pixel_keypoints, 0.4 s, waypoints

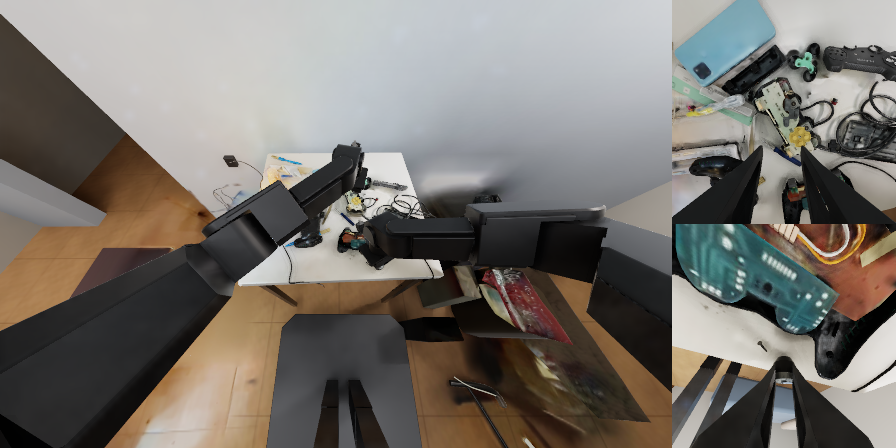R 131 122 572, 14 68 72, 87 -43 24, 17. L 44 -118 626, 8 26 96, 97 21 -14, 42. Base. Camera 582, -1 -50 -87

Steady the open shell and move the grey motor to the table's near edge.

R544525504539564505547557501 L517410519524445515509441512 B500500500
